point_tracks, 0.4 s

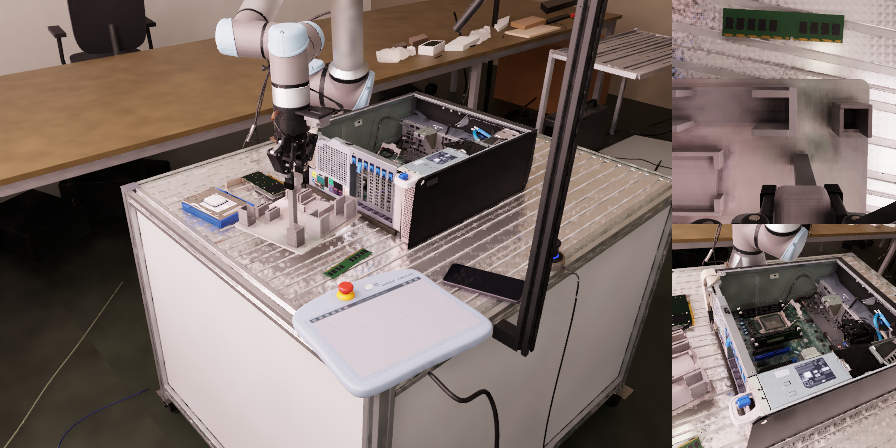R -90 -95 1320, 0 87 50, -61 39 -69, 31. Camera 746, 0 -87 -50
0: (292.4, 126.7, 1.260)
1: (302.0, 175.5, 1.337)
2: (286.4, 183.7, 1.302)

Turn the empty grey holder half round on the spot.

0: (300.3, 141.8, 1.292)
1: (304.9, 191.1, 1.358)
2: (298.7, 194.4, 1.345)
